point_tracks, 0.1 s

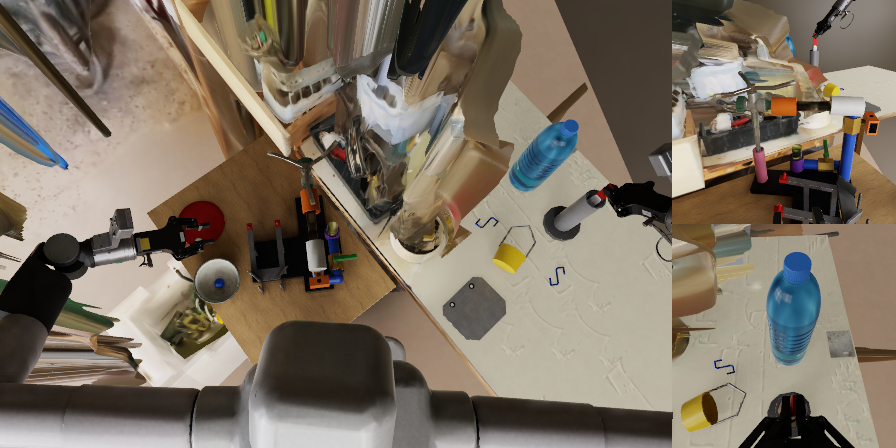R 541 -67 1058, -39 -35 85, 84 -52 17, 3. L -272 21 1113, 91 -15 39, 27 92 -27, 29. Camera 1223, 1 -30 -95
0: (665.9, 210.1, 0.956)
1: (605.8, 193.2, 1.056)
2: (614.7, 187.2, 1.060)
10: (144.0, 243.6, 1.066)
11: (207.1, 245.0, 1.106)
12: (202.2, 223.0, 1.119)

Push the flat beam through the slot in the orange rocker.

0: (680.0, 201.9, 0.910)
1: (617.4, 183.9, 1.011)
2: (625.5, 178.4, 1.014)
10: (147.6, 248.7, 1.047)
11: (211.9, 252.7, 1.076)
12: (208.4, 229.1, 1.089)
